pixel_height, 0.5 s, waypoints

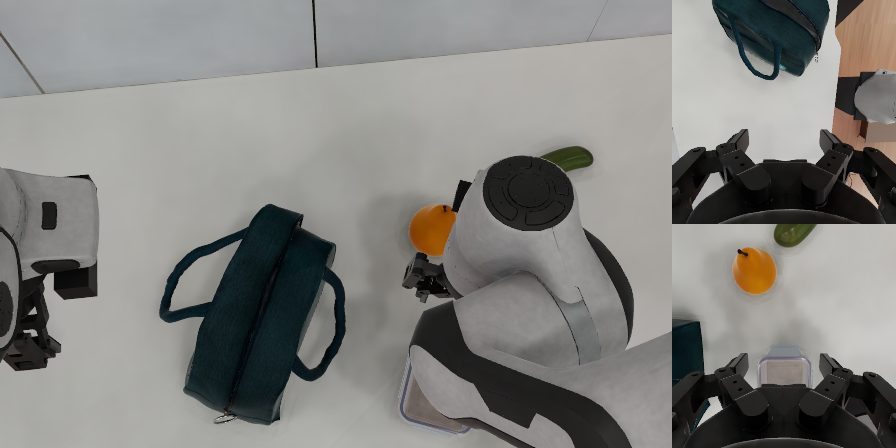R 147 897 244, 0 100 0, 96 0 -27, 85. L -263 714 198, -2 100 -2, 11 -2 -99, 85. Camera 1017, 0 93 36, 100 0 0

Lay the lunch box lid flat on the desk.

R459313072500500500500
